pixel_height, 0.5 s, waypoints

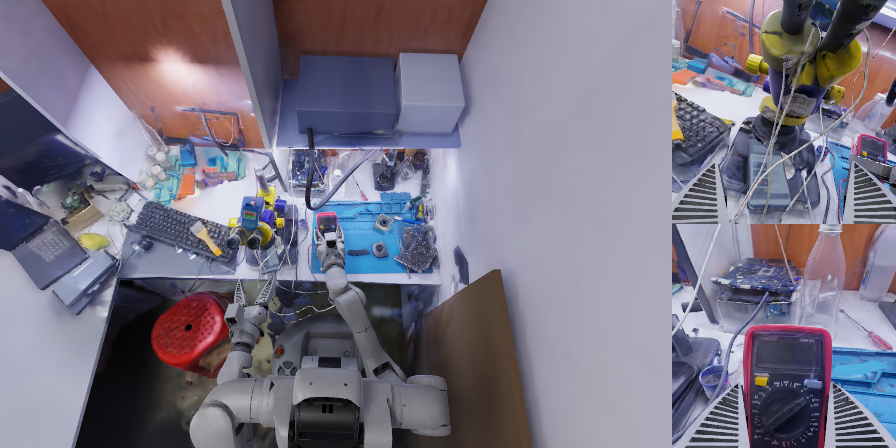R -17 1269 527, -11 53 84, 99 0 14, 81. L -254 1161 294, 3 37 93, 94 -32 10, 119. Camera 1338, 1 92 40, 100 -1 0

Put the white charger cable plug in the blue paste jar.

R327229069500500500519
